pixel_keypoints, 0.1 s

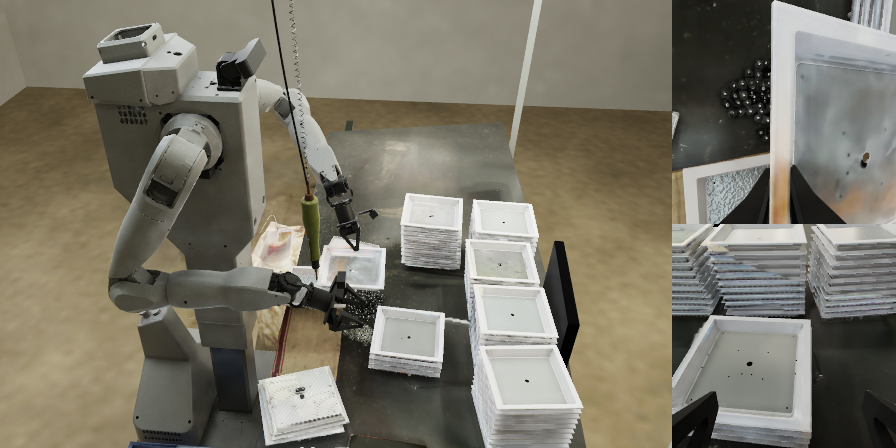R 65 242 1665, 94 33 13, -9 57 -81, 89. L 63 76 1989, 30 95 10, -8 13 -99, 12. Camera 1349, 0 -83 -56

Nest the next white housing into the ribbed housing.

R483611499 L498478508509530510510530504
